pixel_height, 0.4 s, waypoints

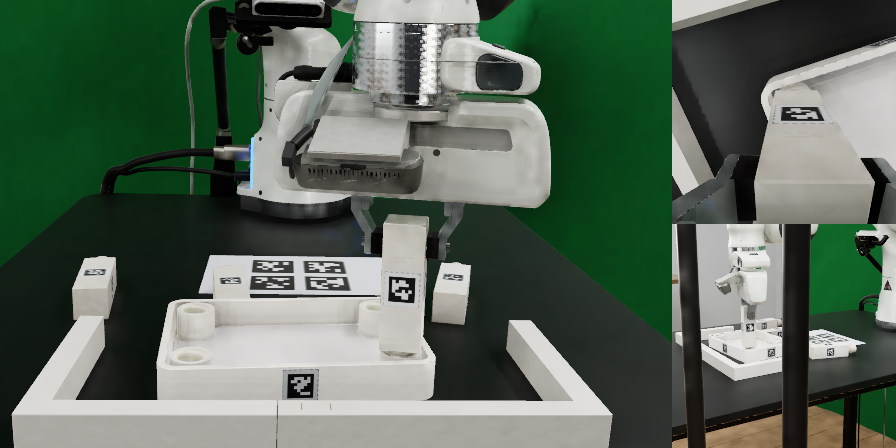R 58 155 581, 0 100 1, -98 0 19, 32. Camera 276, 1 24 97, 100 -3 0

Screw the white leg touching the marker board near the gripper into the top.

R407241121499573501499
